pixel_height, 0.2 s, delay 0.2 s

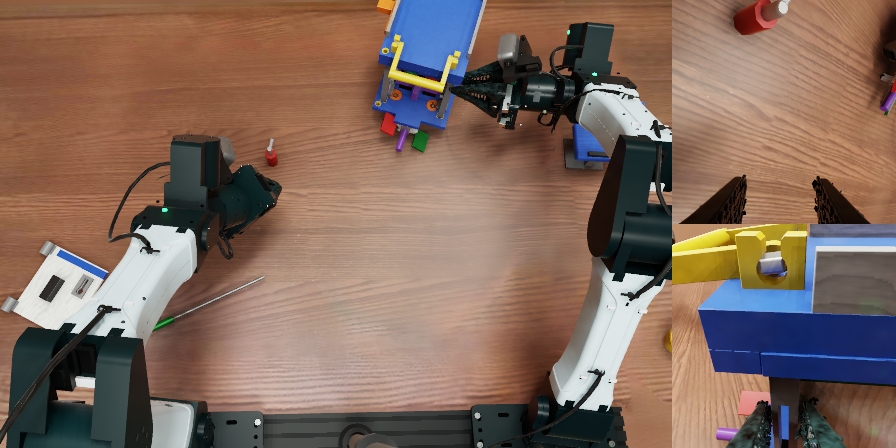R 191 757 486, -96 17 22, 22 -1 97, 12. L -101 802 325, 44 75 48, 70 -63 34, 29. Camera 899, 0 95 33, 100 0 0

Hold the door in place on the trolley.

R449099141499496500489 L235197105497527513501
